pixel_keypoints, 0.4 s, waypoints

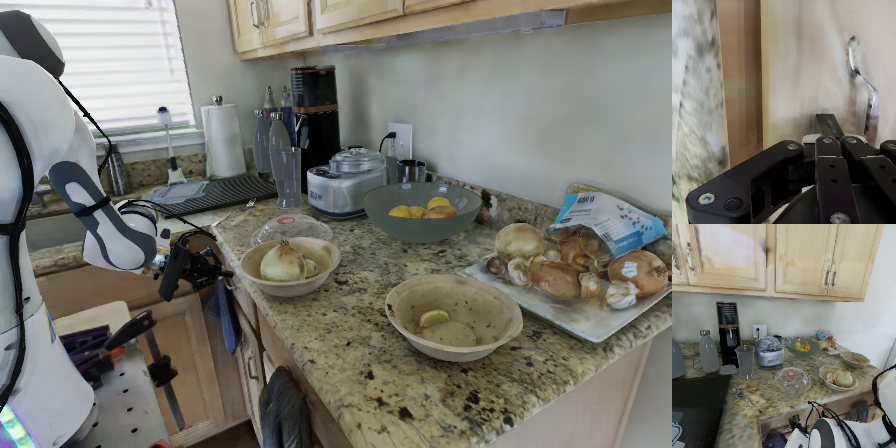R -296 138 1064, 80 26 55, -38 92 11, 0. Camera 412, -5 -93 -37

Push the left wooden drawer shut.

R352561507396570508395575507
